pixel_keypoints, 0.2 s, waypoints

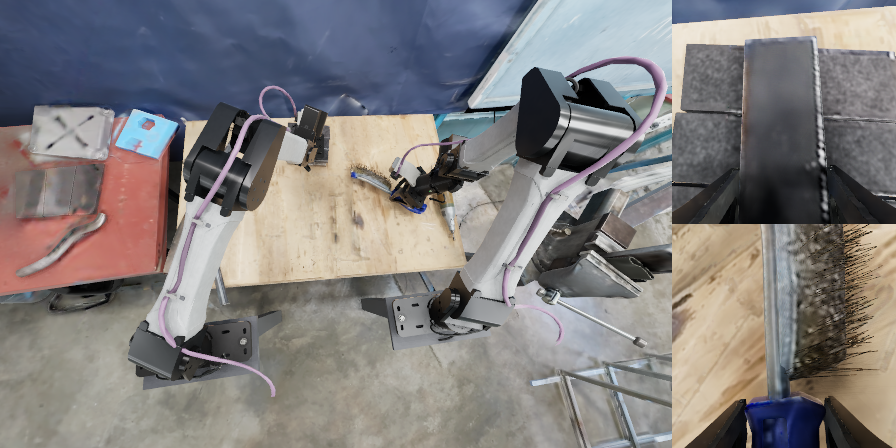R 180 -91 751, -55 11 83, 47 -78 42, 38. L -91 -253 793, -7 -38 92, 100 0 7, 42. Camera 741, 6 -27 -96

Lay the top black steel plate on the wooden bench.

R596434487559451499562444478 L473368457477361456471360460
